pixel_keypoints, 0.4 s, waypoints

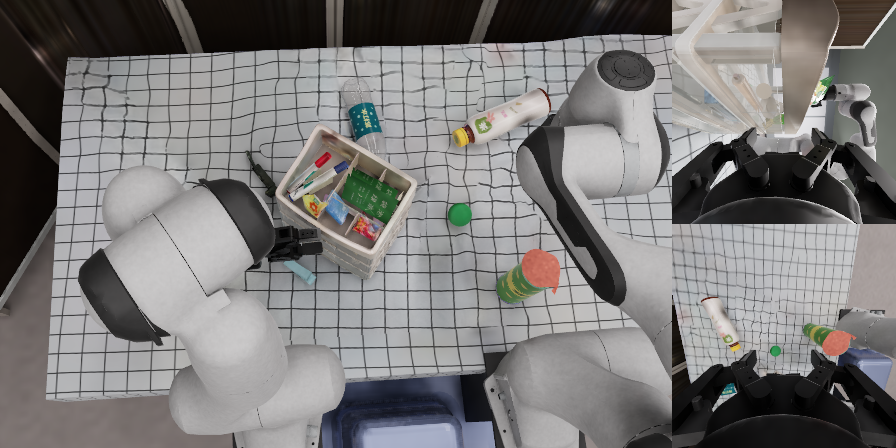R 360 -80 1128, 1 33 94, 9 94 -33, 85. L -32 31 1203, 99 -11 3, -1 -29 -96, 85. Camera 1352, 0 -29 -96

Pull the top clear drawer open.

L422526503486502505487527505
